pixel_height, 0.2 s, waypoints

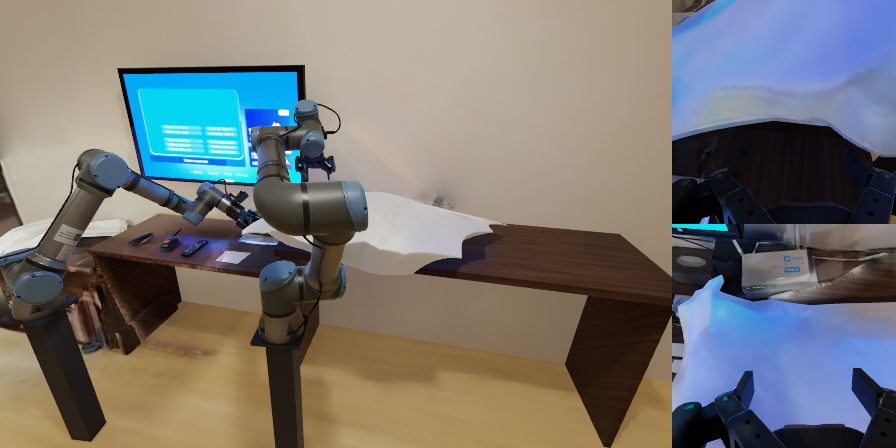R -72 361 1302, 8 88 47, 99 -2 -11, 88. L -335 632 1435, 81 58 -11, -13 -1 -99, 88. Camera 639, 0 39 92, 100 0 0

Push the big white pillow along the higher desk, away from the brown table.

L264229010500500500500
